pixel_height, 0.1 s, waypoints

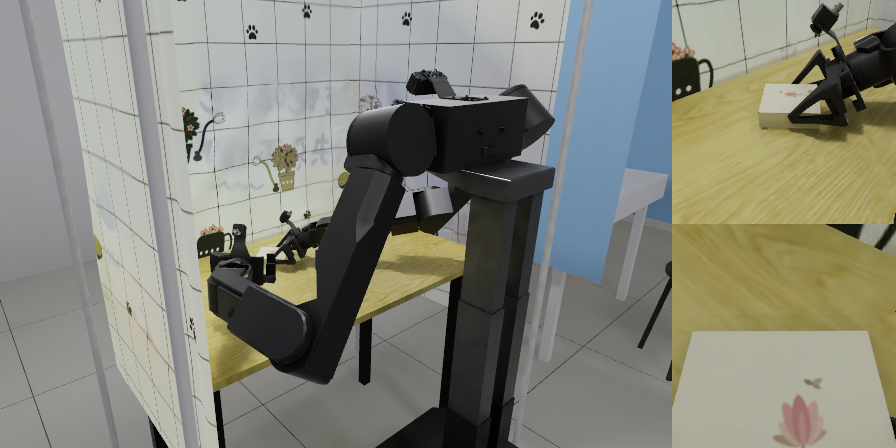R -180 573 1303, -87 50 7, 8 0 100, 89. L -207 468 1029, 4 17 99, 100 1 -4, 99. Camera 598, 0 34 94, 100 0 0

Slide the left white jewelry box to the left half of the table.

R266261025500482500497 L249263125499499499500
